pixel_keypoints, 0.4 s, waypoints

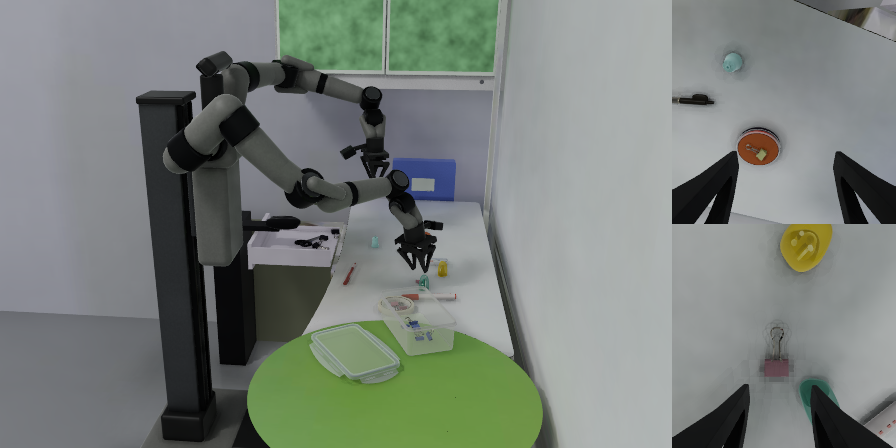R 233 120 1929, 18 90 40, 73 15 -66, 38. L 123 -146 2208, 1 94 34, -24 -33 91, 60. Camera 815, 0 -94 -34

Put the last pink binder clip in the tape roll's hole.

R577509501573562503592569500 L539377500535426502542438498
